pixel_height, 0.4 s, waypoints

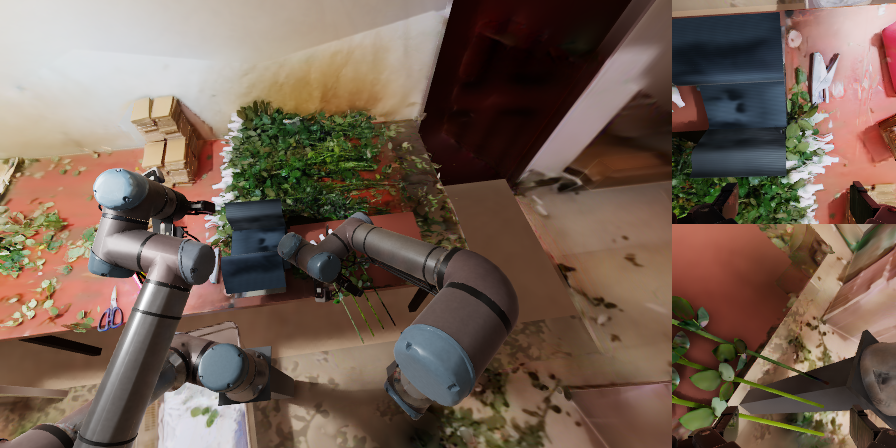R 40 979 350, 60 79 -13, 52 -50 -69, 87. L -410 687 467, -5 89 44, -100 -2 -7, 88. Camera 1103, -2 85 53, 100 2 0

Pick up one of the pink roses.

R352309087487444475500 L194213415
